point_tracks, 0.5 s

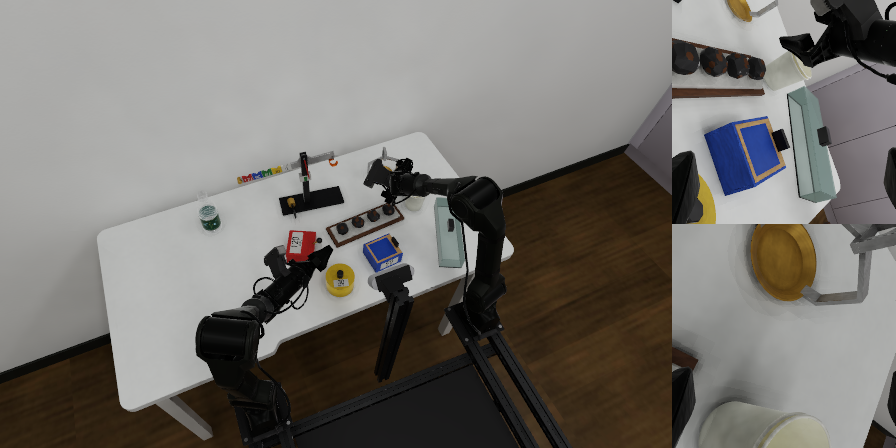R 188 -136 1393, 8 -14 99, 43 -89 -16, 82. L -46 82 1155, 56 -50 66, 53 -40 -75, 81. Camera 1181, 0 -58 -81
0: (398.3, 182.5, 1.274)
1: (388.8, 195.3, 1.401)
2: (403.7, 165.8, 1.384)
10: (289.3, 282.5, 1.076)
11: (328.4, 248.5, 1.118)
12: (308.9, 262.0, 1.193)

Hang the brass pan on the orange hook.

0: (397.8, 174.9, 1.285)
1: (380.6, 182.2, 1.408)
2: (403.4, 163.8, 1.400)
10: (289.3, 282.5, 1.076)
11: (328.5, 248.4, 1.117)
12: (308.8, 262.1, 1.193)
